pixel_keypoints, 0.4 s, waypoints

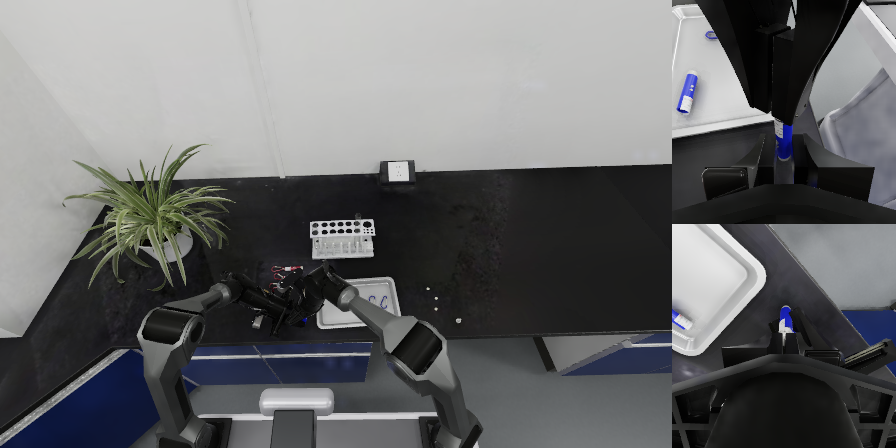R -87 251 865, -25 56 79, -66 50 -56, 2. L -104 287 905, 76 52 39, -16 73 -66, 12. Camera 921, -3 -63 -77

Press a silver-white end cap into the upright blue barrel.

R478609512472630507468635513 L432617499465647503467638494
